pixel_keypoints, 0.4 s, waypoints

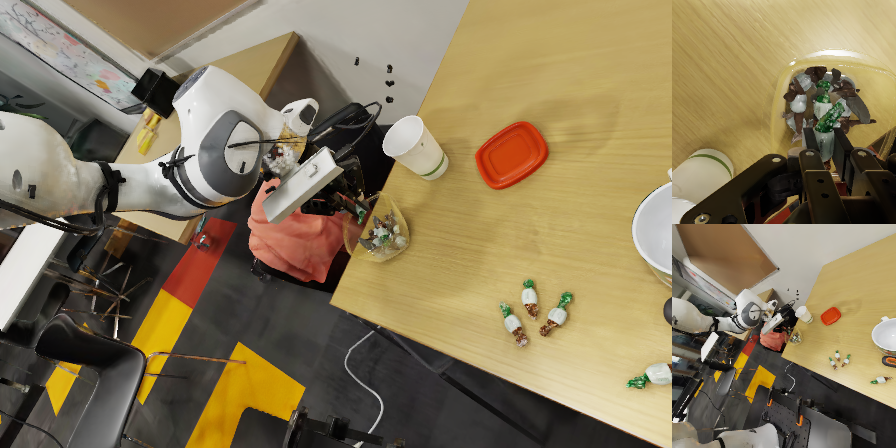R 40 -29 796, 68 46 58, -72 57 40, 16. Camera 604, -67 -45 -60

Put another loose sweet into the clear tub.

R475424501527472507518482499
